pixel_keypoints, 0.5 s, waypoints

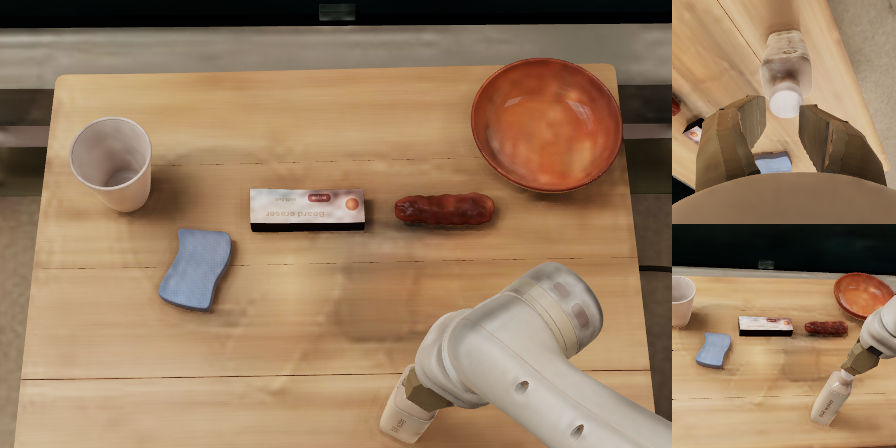R 98 160 1128, -21 27 94, -50 80 -34, 75. Camera 1326, 0 -39 -92

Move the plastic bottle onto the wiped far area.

R625715524601707516578771528
